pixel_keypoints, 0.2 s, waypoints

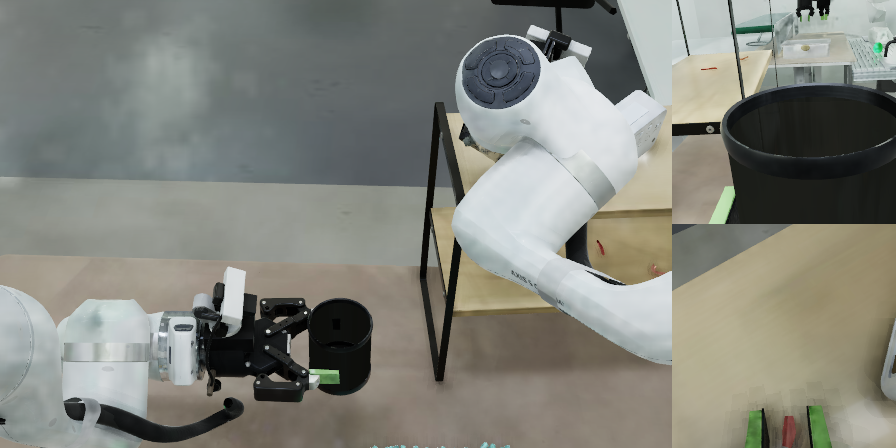R 229 -80 1076, 26 15 95, 91 29 -29, 25. L 4 158 1101, 100 1 2, 0 71 -71, 80. Camera 1075, 0 -70 -71

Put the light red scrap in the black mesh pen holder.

R678370504667398503699411504 L408684500503715513503658488
